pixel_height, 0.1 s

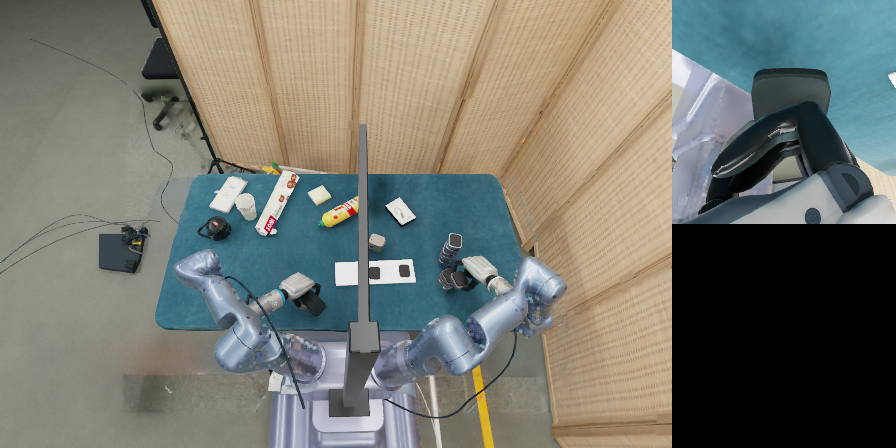R 418 1139 474, -57 81 -17, -28 0 96, 57, tips -25 92 116, -40 139 132, -35 80 77, -48 80 63, -63 77 56. L -101 1186 416, 44 81 -39, 66 0 75, 46, tips 14 96 111, 33 137 133, 34 76 83, 44 79 65, 61 78 58. Camera 1266, -1 85 53, 100 1 0

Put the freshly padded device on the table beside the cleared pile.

R464279116500507500482t500500500 L310301080500500500483i500499500
